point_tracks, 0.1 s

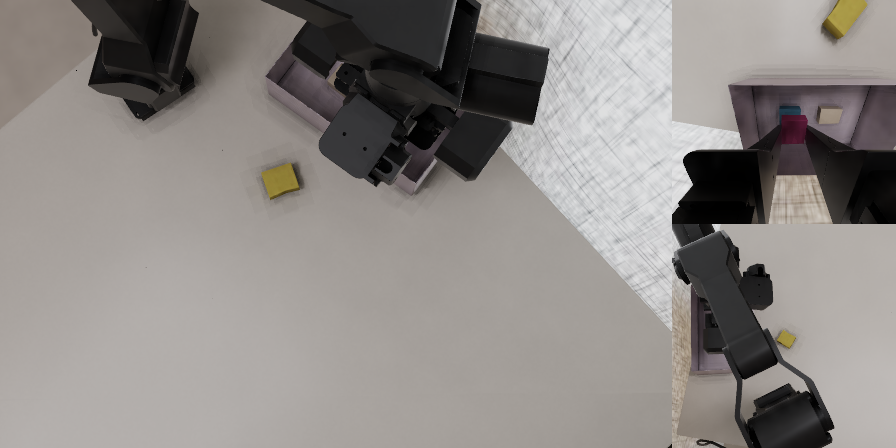R 57 -106 975, 4 9 99, -81 -59 9, 22. Camera 1002, 0 -16 -99
0: (403.0, 72.8, 0.856)
1: (419.7, 117.9, 0.974)
2: (381.1, 90.4, 0.977)

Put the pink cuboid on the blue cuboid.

0: (402.1, 77.2, 0.865)
1: (416.3, 119.5, 0.982)
2: (383.1, 95.9, 0.986)
